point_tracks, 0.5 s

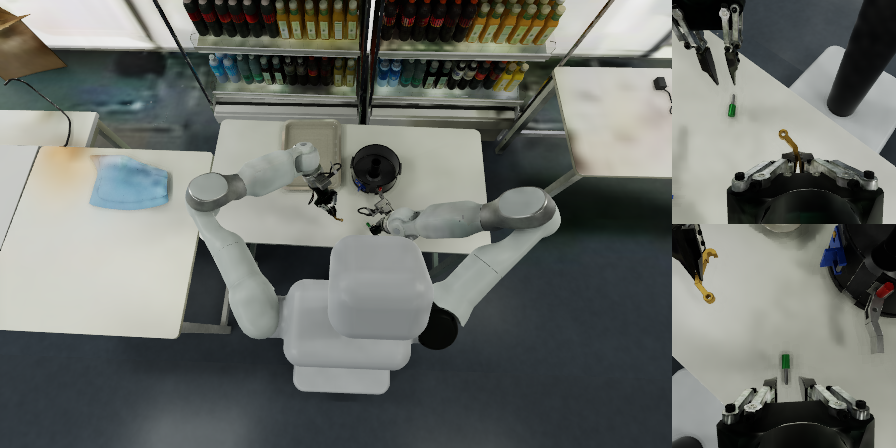R 152 8 1312, -20 4 98, 78 -59 19, 26. L -6 -30 1302, 32 64 70, -78 59 -19, 6. Camera 1303, -1 -32 -95
0: (384.7, 224.9, 1.195)
1: (369.9, 229.5, 1.308)
2: (378.6, 222.6, 1.317)
10: (324.1, 195.0, 1.218)
11: (332.0, 218.4, 1.299)
12: (337.2, 214.5, 1.304)

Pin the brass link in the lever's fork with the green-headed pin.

0: (380.8, 223.6, 1.220)
1: (366.5, 228.2, 1.333)
2: (375.1, 221.5, 1.342)
10: (324.2, 195.0, 1.218)
11: (332.7, 217.9, 1.299)
12: (336.6, 214.9, 1.303)
